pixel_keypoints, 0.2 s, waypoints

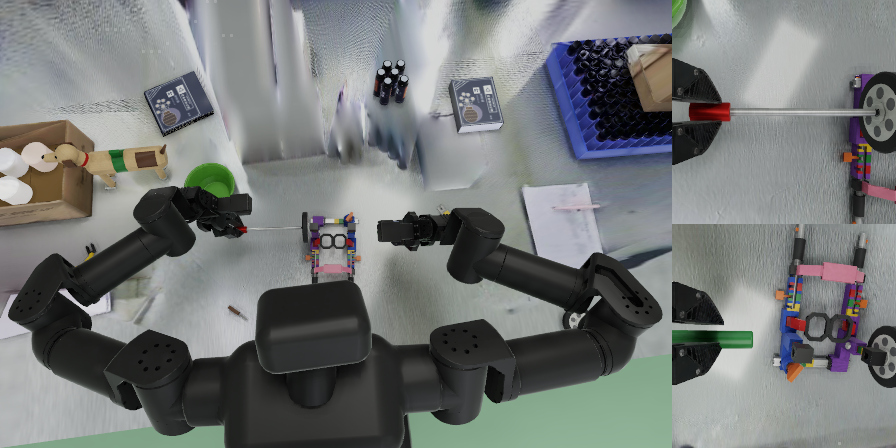R 153 20 1114, -32 8 95, -4 -100 7, 17. L -271 13 1164, 27 28 92, 4 95 -30, 18. Camera 1224, -1 -30 -96

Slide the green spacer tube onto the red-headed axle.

R554505488532511489532499487 L379488500402512502403502498
